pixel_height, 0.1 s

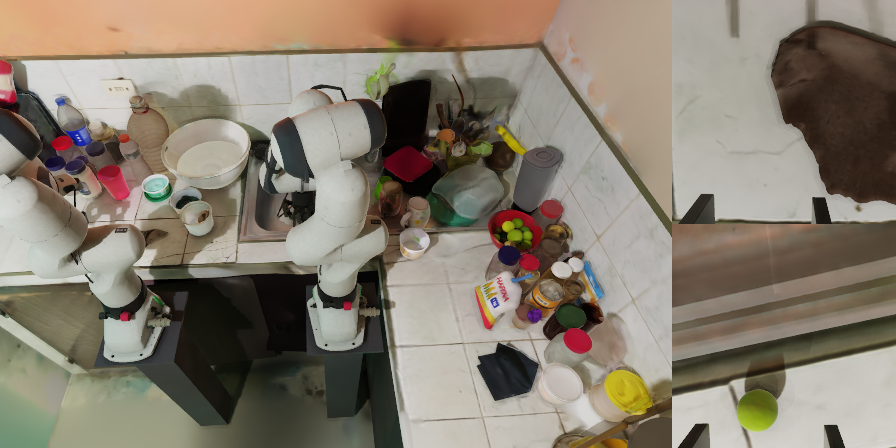R -109 1100 869, -3 99 -15, 99 0 -16, 61. L -861 1075 812, 0 100 -1, 100 0 6, 53. Camera 1189, 0 78 62, 100 0 0

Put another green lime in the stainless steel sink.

R299231076500500500501 L064235103501501500499
